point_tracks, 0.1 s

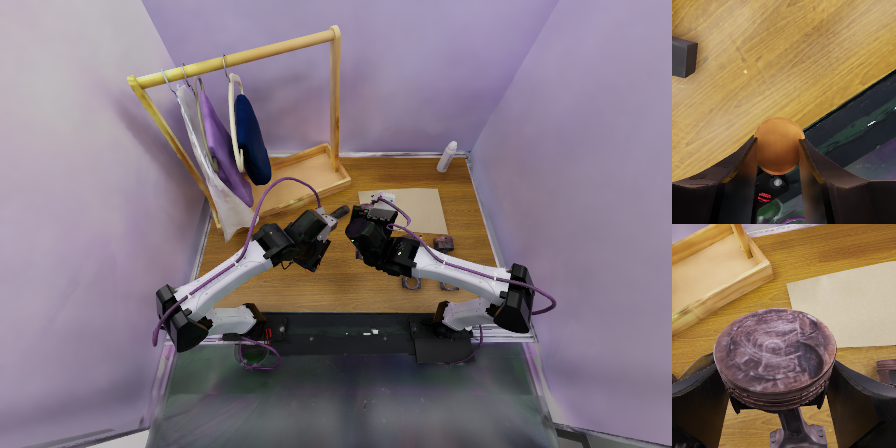R 96 -21 838, 3 -69 73, 99 12 7, 71. L -68 113 840, 32 16 93, 82 45 -36, 31. Camera 976, 0 -49 -87
0: (370.0, 246.8, 0.751)
1: (352.9, 215.3, 0.835)
2: (382.3, 218.9, 0.841)
10: (295.4, 259.4, 0.728)
11: (320.3, 265.4, 0.830)
12: (307.2, 257.1, 0.849)

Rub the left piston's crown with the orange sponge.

0: (377.5, 253.0, 0.781)
1: (372.5, 229.3, 0.886)
2: (388.3, 231.7, 0.878)
10: (299.8, 264.6, 0.754)
11: (317.3, 265.8, 0.866)
12: (311.8, 263.2, 0.872)
